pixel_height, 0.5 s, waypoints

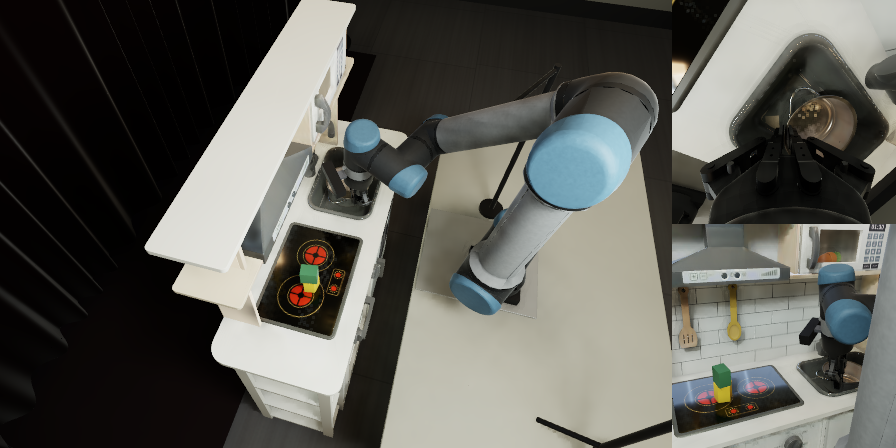R 51 927 747, 0 98 20, -40 -19 90, 6. Camera 927, 0 82 58, 100 0 0

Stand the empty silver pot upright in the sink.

R357199000500500500494
